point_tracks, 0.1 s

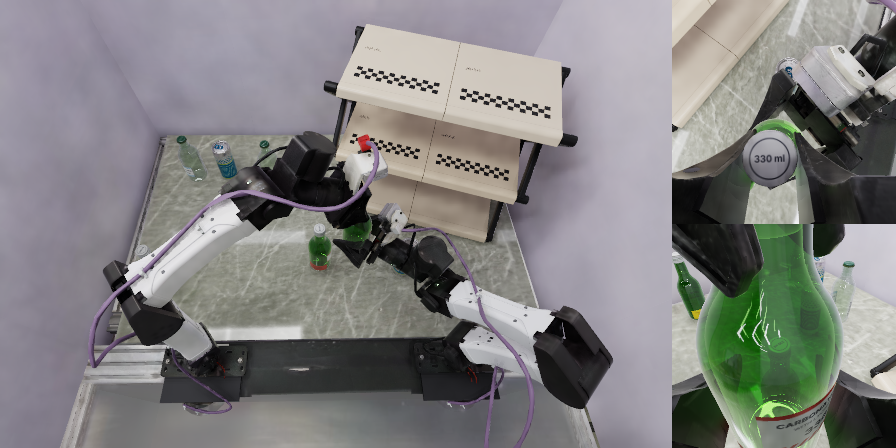R 23 16 821, -84 -52 15, 53 -72 46, 60. L 52 -28 727, 80 4 60, 32 81 -49, 31. Camera 949, 2 -51 -86
0: (392.3, 259.5, 0.803)
1: (336.8, 244.2, 0.802)
2: (355.2, 218.2, 0.839)
10: (311.2, 205.3, 0.656)
11: (366.7, 220.1, 0.715)
12: (357.4, 199.7, 0.740)

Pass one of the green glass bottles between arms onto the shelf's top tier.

0: (392.6, 254.6, 0.782)
1: (340.8, 231.2, 0.784)
2: (350.1, 217.8, 0.802)
10: (310.4, 196.6, 0.634)
11: (367.9, 201.7, 0.693)
12: (364.3, 193.3, 0.702)
